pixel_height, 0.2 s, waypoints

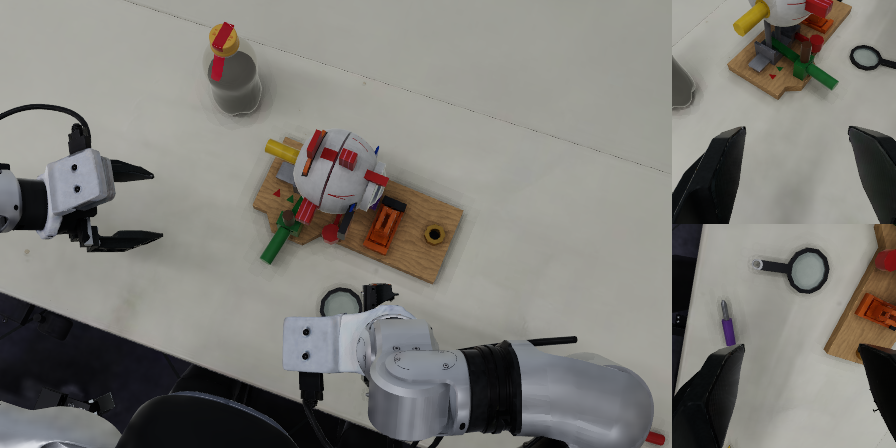R 37 809 105, -9 97 21, 0 -21 98, 64. L -191 811 233, 80 58 15, 19 -2 -98, 59. Camera 941, 0 97 26, 100 0 0

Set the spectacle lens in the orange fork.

R362321104494488483501 L146207130500500500501
